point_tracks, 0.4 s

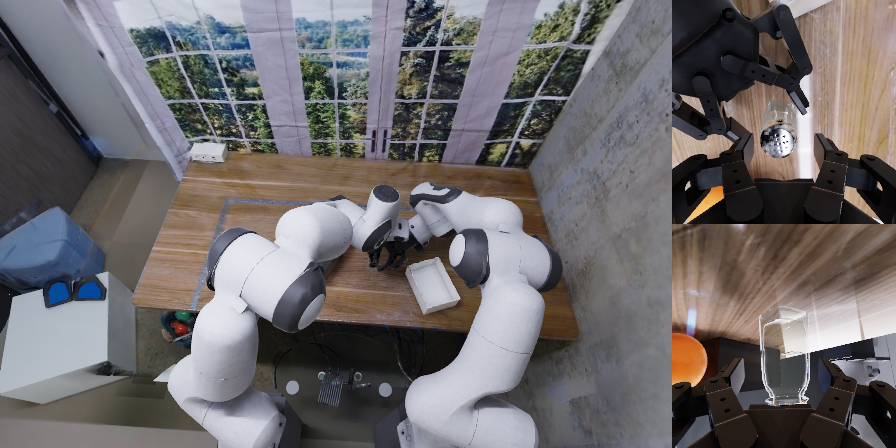R 136 123 1240, -79 58 17, 43 74 -52, 65. L 124 106 1191, -2 57 82, -12 82 -56, 54. Camera 1156, 1 -55 -83
0: (404.0, 239.5, 1.219)
1: (369.5, 250.0, 1.262)
2: (381.5, 269.5, 1.217)
10: (377.3, 236.5, 1.092)
11: (372.6, 265.8, 1.170)
12: (373.9, 246.4, 1.212)

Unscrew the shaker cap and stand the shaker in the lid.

0: (403.2, 240.9, 1.214)
1: (368.5, 251.4, 1.256)
2: (380.9, 271.2, 1.214)
10: (378.6, 236.5, 1.098)
11: (373.9, 265.5, 1.176)
12: (375.2, 246.1, 1.218)
